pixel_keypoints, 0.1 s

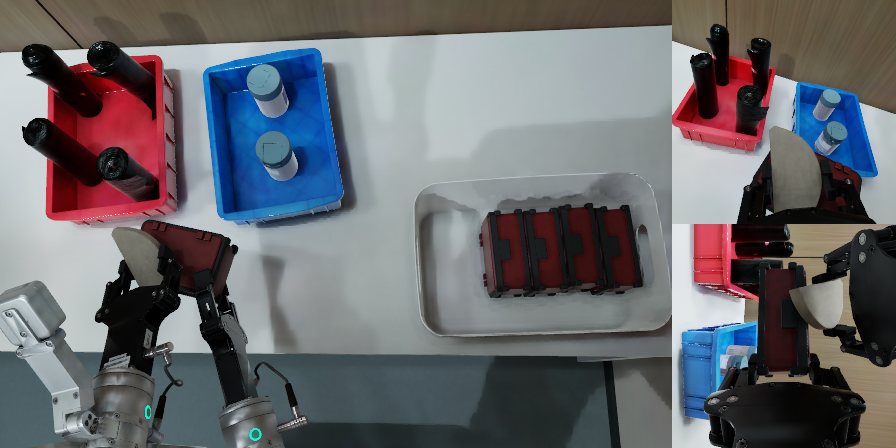R -140 76 683, -32 -87 38, -15 -35 -92, 46. L -208 47 653, -6 -74 67, 90 -33 -28, 46. Camera 861, -9 -25 -96

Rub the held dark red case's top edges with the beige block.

R394747506377605502358585509 L270702511315545511270571508
